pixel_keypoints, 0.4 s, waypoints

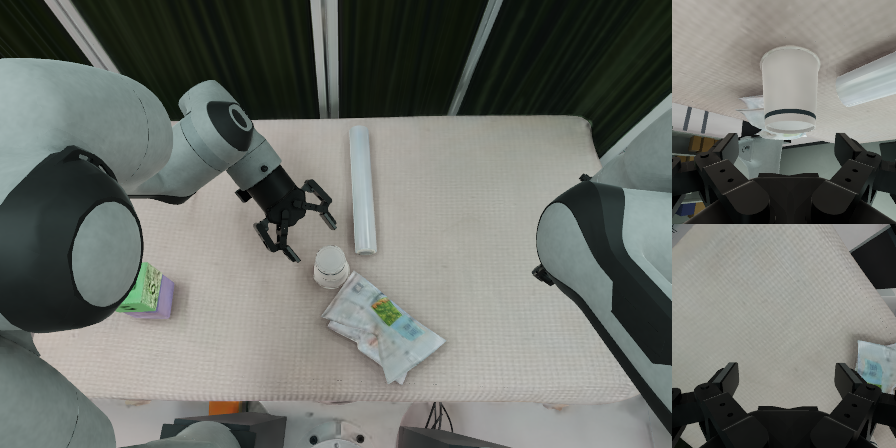R 327 42 648, 1 39 92, -66 70 -29, 85. L -40 34 812, 57 76 30, 72 -64 27, 85. Camera 871, -1 -38 -92

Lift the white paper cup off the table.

R762494499736505499700580499 L467500532524543530485598532
